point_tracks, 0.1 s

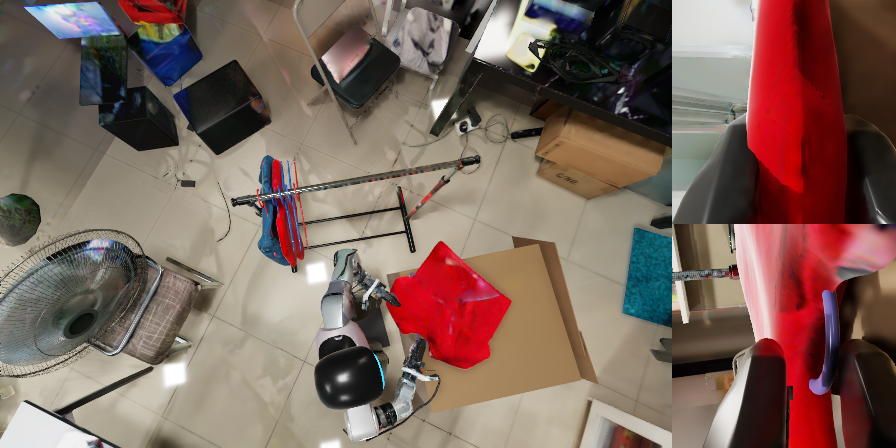R 299 416 1149, 42 -81 41, -11 40 91, 16. L 216 291 1184, 80 60 -11, 0 19 98, 21. Camera 1222, 0 -18 -98
0: (409.6, 375.7, 1.100)
1: (422.4, 341.3, 1.133)
2: (418.9, 342.0, 1.165)
10: (368.7, 283.4, 1.198)
11: (394.3, 303.4, 1.204)
12: (396.3, 304.0, 1.164)

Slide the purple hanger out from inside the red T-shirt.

0: (405.1, 384.3, 1.089)
1: (418.4, 349.2, 1.116)
2: (414.8, 350.1, 1.158)
10: (368.7, 283.4, 1.198)
11: (394.8, 303.5, 1.194)
12: (395.8, 303.8, 1.174)
